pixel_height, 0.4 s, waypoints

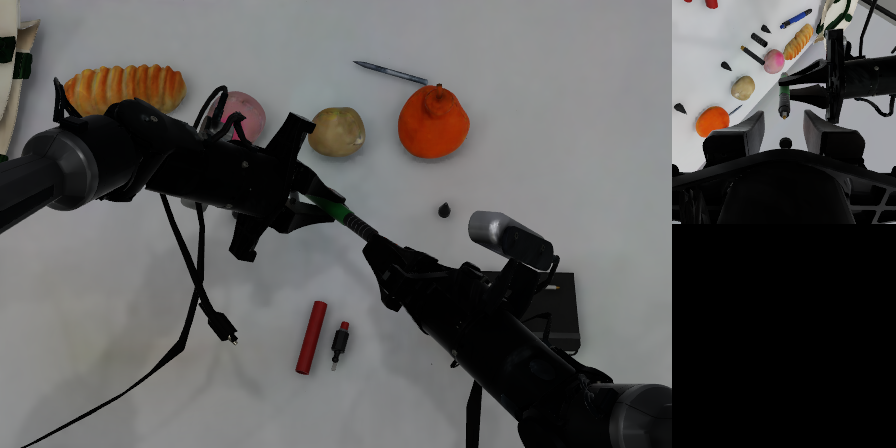R 36 647 282, -55 39 74, -62 -78 -5, 39. L -29 687 357, 69 71 14, -44 56 -70, 14. Camera 841, -2 90 44, 100 3 0

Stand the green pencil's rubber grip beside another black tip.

R365232178500501501501 L325204154500500499486
